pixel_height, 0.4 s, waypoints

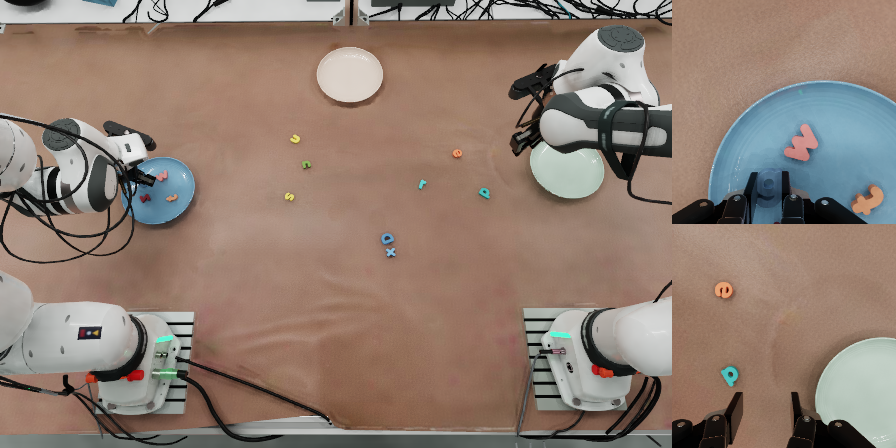R 450 872 484, -1 100 0, 91 1 42, 44. L -533 993 458, -3 98 20, 93 10 -35, 23. Camera 1027, -1 95 32, 100 1 0

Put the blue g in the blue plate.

R525148154500500500499 L144180033500500500510
